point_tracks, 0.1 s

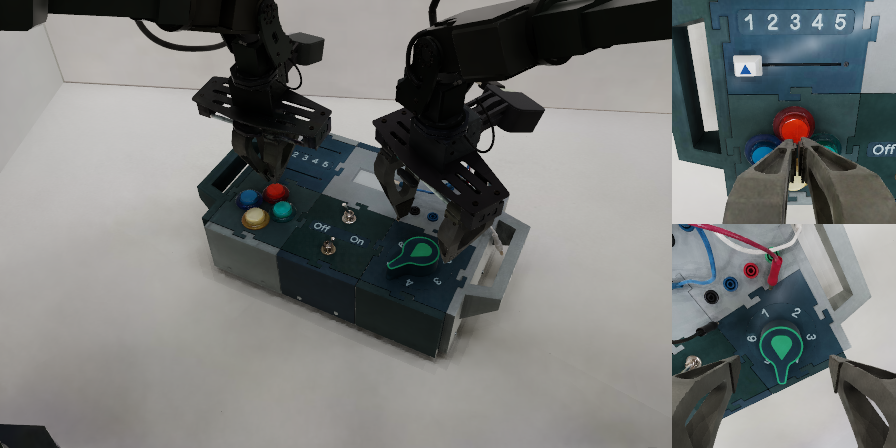R 93 6 635, 2 68 73, 53 62 -59, 71. L -77 -65 720, 4 65 76, 89 32 -32, 0. Camera 617, -2 -68 -74
0: (437.4, 139.4, 0.547)
1: (400.0, 203.3, 0.661)
2: (453.2, 257.6, 0.608)
10: (256.9, 86.2, 0.628)
11: (278.3, 171.7, 0.717)
12: (263.8, 166.8, 0.723)

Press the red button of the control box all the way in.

0: (437.4, 139.5, 0.547)
1: (400.0, 203.5, 0.661)
2: (453.3, 257.7, 0.608)
10: (256.5, 91.3, 0.631)
11: (277.7, 176.0, 0.719)
12: (263.3, 171.1, 0.726)
